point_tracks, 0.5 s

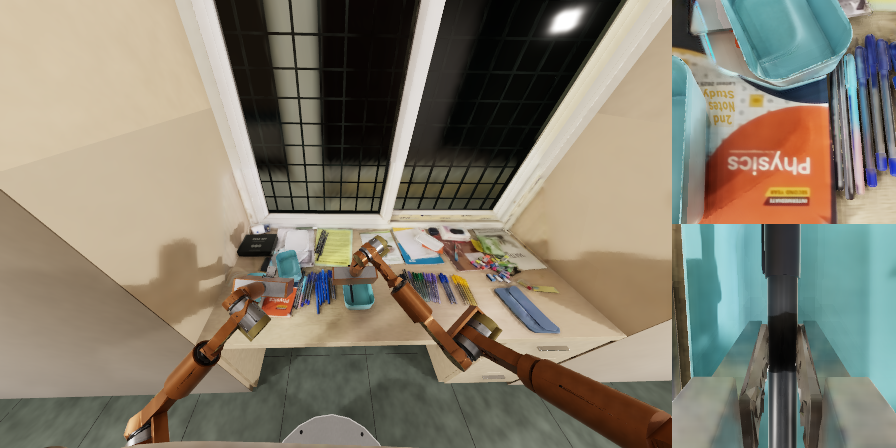R 61 244 776, -3 52 86, 100 -2 5, 9. L -214 205 679, 1 16 99, 100 7 -2, 84. Base. Camera 737, 1 -78 -63
0: (354.0, 274.8, 0.673)
1: (347.3, 283.2, 0.775)
2: (354.1, 283.0, 0.776)
10: (263.9, 286.5, 0.560)
11: (291.0, 281.8, 0.678)
12: (262.5, 279.7, 0.680)
base: (0.000, 0.000, 0.000)

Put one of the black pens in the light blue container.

0: (354.1, 279.4, 0.689)
1: (348.3, 286.7, 0.791)
2: (353.6, 286.7, 0.792)
10: (263.8, 286.5, 0.560)
11: (291.0, 281.8, 0.678)
12: (262.5, 279.7, 0.680)
